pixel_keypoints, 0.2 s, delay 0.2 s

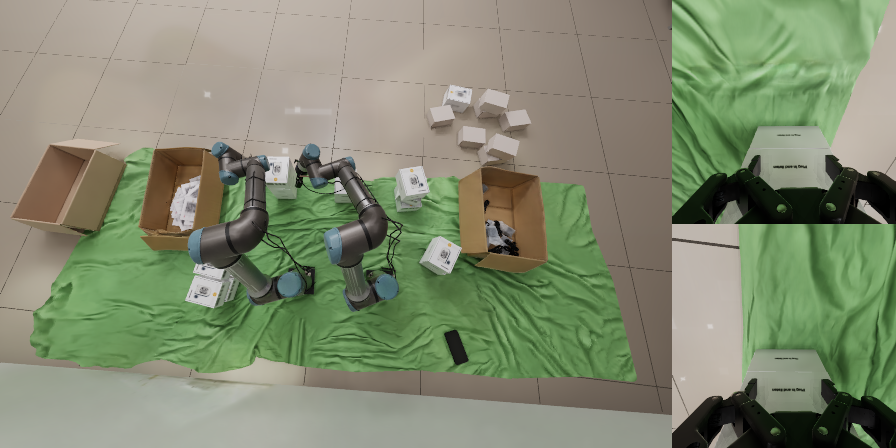R -231 -266 1161, -40 20 89, -2 97 -22, 88. L -405 -270 1164, 41 21 89, 1 -97 23, 88. Camera 1205, -1 -23 -97

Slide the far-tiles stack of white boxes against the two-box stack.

R473405391468408403467435401 L426427559438429559436453561
